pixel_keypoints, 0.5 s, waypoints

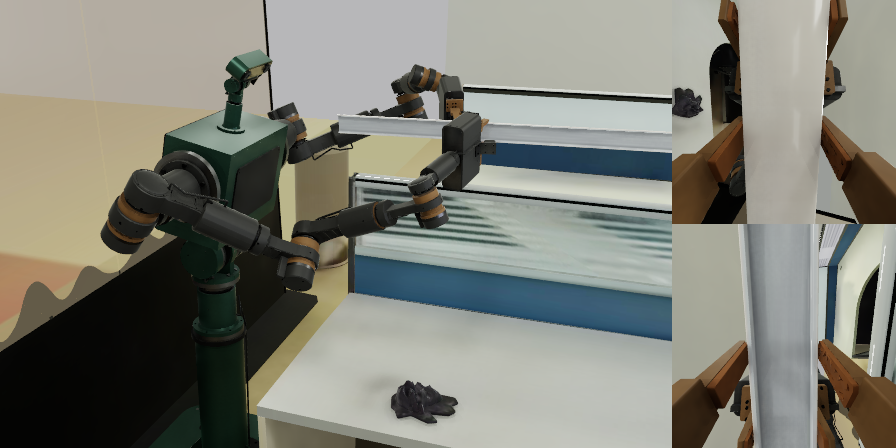R 324 -199 1741, 57 -44 70, 6 87 50, 46. L 269 -208 1765, -1 52 -86, -6 -85 -52, 46. Base. Camera 939, 0 -94 -34

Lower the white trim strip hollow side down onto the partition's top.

R621396500647337496646394504 L614331500620358507619370494
